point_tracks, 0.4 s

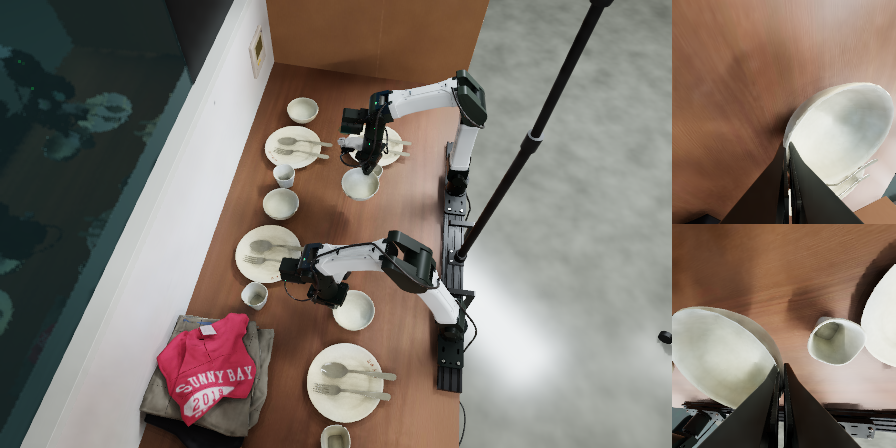R 99 -168 1421, -9 67 74, 41 -65 64, 7. L -4 228 1269, 22 58 78, 91 18 -38, 6. Camera 1252, 0 -53 -85
0: (372.7, 140.6, 1.332)
1: (365.5, 173.6, 1.412)
2: (368.6, 168.7, 1.429)
10: (324.6, 284.2, 1.175)
11: (338.9, 305.5, 1.263)
12: (330.5, 303.2, 1.274)

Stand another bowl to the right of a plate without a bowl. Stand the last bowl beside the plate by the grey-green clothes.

0: (372.6, 108.4, 1.403)
1: (359.7, 134.8, 1.499)
2: (365.2, 134.7, 1.505)
10: (325.2, 287.7, 1.180)
11: (338.2, 309.2, 1.269)
12: (332.0, 307.2, 1.277)
